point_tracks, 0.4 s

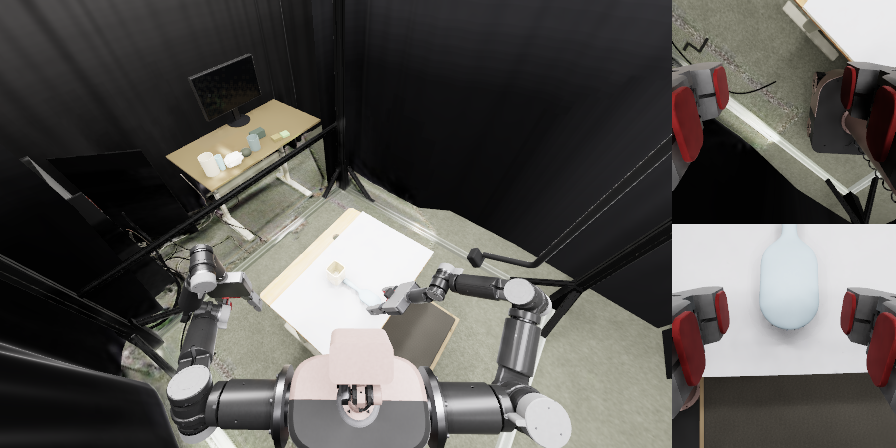R 196 362 1248, -32 31 89, 68 -58 45, 106. L -371 338 1072, 1 62 79, 100 -2 0, 106. Camera 1293, -3 -62 -78
0: (390.5, 299.4, 1.141)
1: (369.2, 310.5, 1.220)
2: (385.6, 291.7, 1.276)
10: (235.0, 295.5, 0.978)
11: (259.8, 307.4, 1.072)
12: (228.8, 307.8, 1.073)

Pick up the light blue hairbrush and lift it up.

0: (386.3, 300.4, 1.175)
1: (365.9, 311.6, 1.252)
2: (381.4, 293.0, 1.310)
10: (235.0, 295.6, 0.978)
11: (259.8, 307.4, 1.072)
12: (228.7, 307.8, 1.073)
